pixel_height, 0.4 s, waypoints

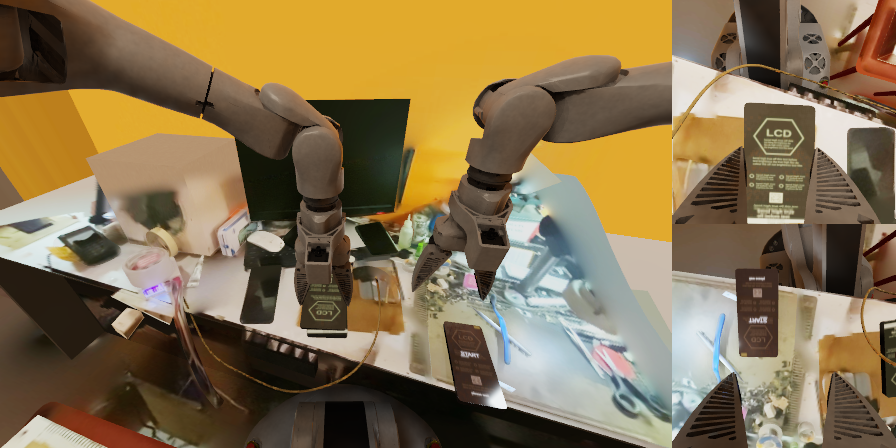R 223 404 378, 1 100 6, -99 0 16, 119. L -23 455 399, 0 100 4, -100 0 2, 89. Base. Camera 508, 0 55 84, 100 0 0

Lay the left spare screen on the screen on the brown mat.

R447289104 L326304037500500500494 B500500500
